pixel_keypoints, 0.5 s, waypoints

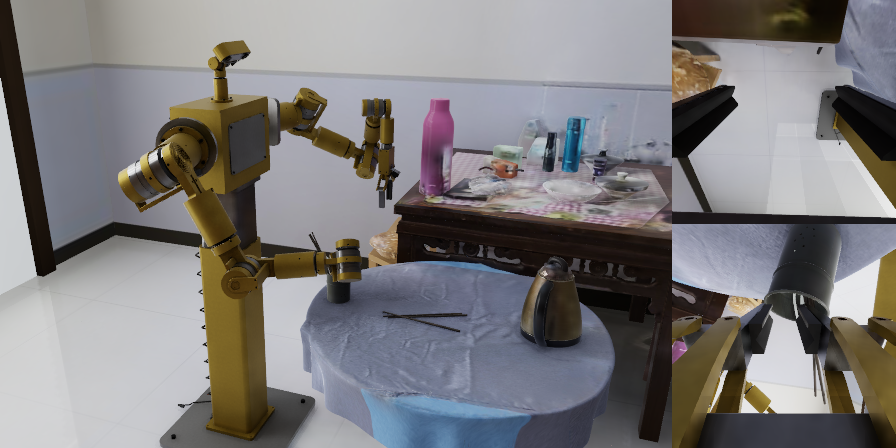R 23 143 1946, -2 24 97, -95 31 -9, 26. L 191 -73 2354, 1 94 34, -33 32 -89, 91. Camera 920, 0 -94 -34

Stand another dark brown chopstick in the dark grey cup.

R522549477537565472522583469 L550427500545478500553466500
